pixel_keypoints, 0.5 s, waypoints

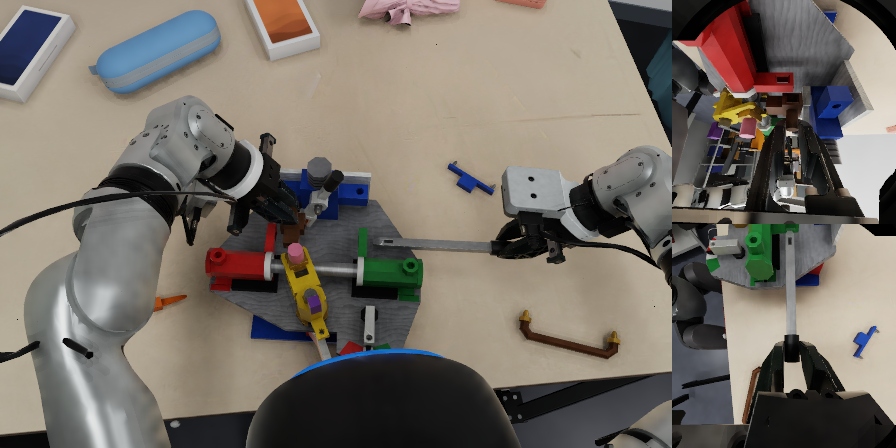R 198 25 652, -57 39 73, 6 -86 50, 17. L -51 -13 636, 52 42 75, 5 -89 46, 13. Camera 696, 0 -46 -89

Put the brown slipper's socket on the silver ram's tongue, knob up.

R761468500669543507668520494 L396415519464481511463503520
